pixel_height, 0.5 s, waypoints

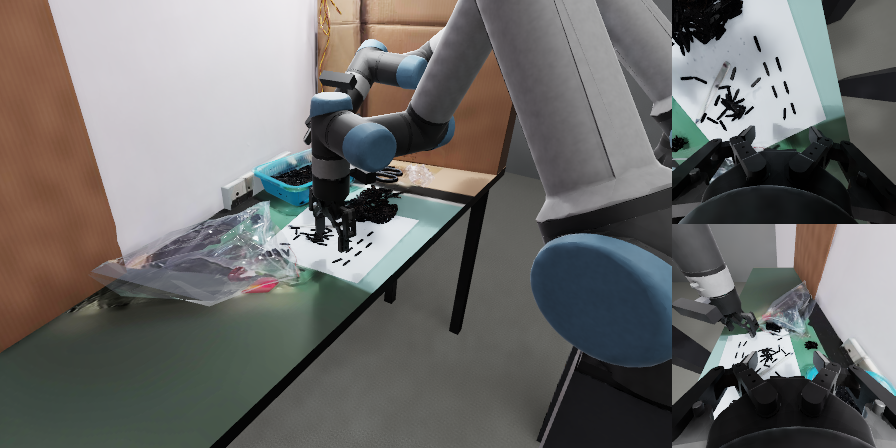R -36 352 987, -46 64 -61, -80 1 61, 85. L -11 484 769, 0 100 0, 55 1 -84, 85. Camera 549, 0 50 86, 100 0 0

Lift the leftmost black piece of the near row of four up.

R321145197500500500460 L332243053500500500460
